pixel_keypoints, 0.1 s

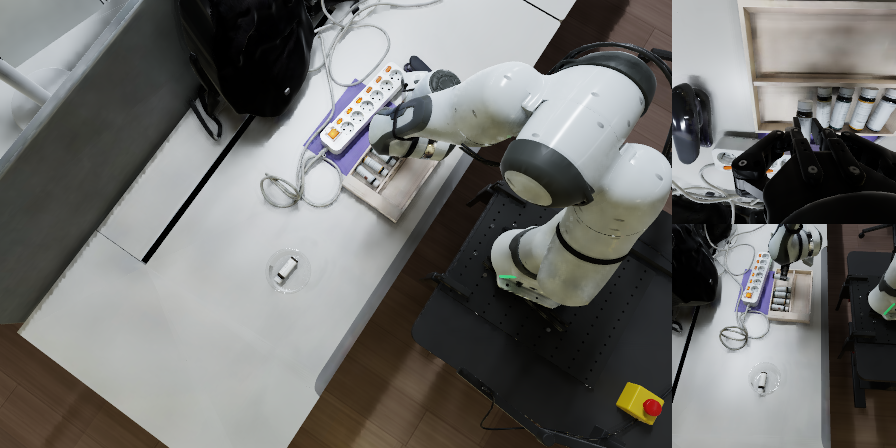R 172 -258 1221, -13 5 99, -59 80 -12, 22. Camera 1231, 0 -16 -99

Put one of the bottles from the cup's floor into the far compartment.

R576343497565357496561365498
